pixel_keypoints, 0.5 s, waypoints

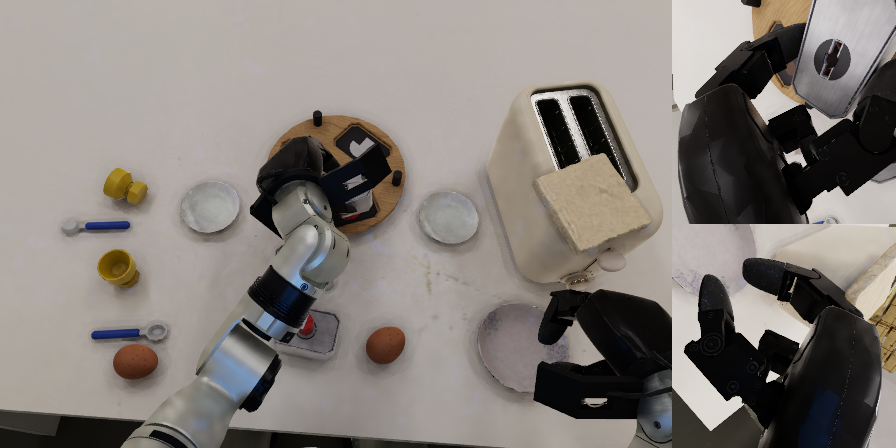R 237 139 562, -26 46 85, -10 -89 45, 20, tips 5 72 130, 4 99 126, -40 44 61. L 6 -46 692, 56 24 79, 28 84 -46, 53, tips -5 -54 133, -7 -116 135, -41 -42 56. Camera 677, 0 -45 -89

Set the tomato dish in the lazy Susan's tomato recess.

R800639500724724497711659503t500501500i500499500 L461401508515458528509435496t500500500
